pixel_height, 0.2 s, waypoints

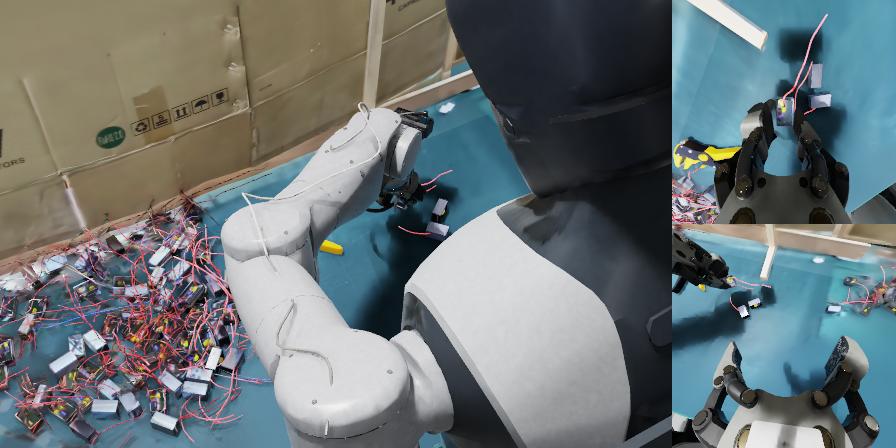R 358 1001 922, -56 60 58, 72 1 69, 121. L 115 1095 936, 20 91 38, 90 -1 -45, 23. Camera 1171, 0 78 62, 100 0 0

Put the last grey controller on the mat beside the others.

L409202057501503501477
